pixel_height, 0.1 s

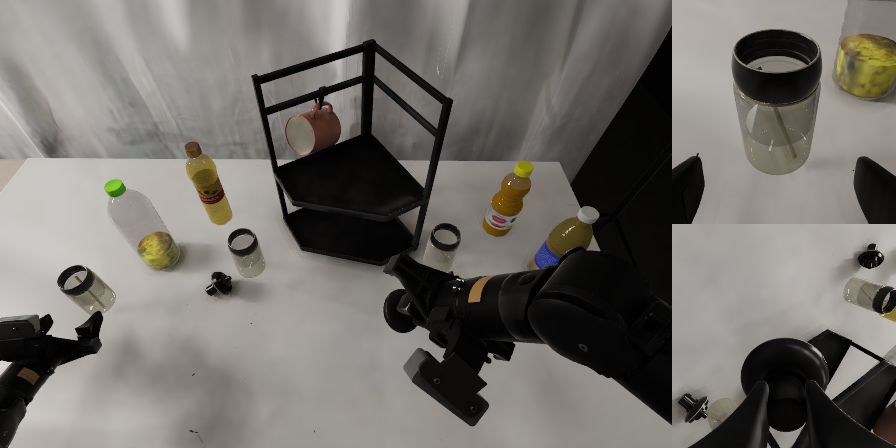R 83 433 204, -37 84 39, -76 -52 39, 22. L -506 648 294, -6 42 90, 100 1 6, 88. Camera 717, -2 79 62, 100 3 0

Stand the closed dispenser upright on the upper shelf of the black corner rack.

R422312283504498496496 L074318064500500500501
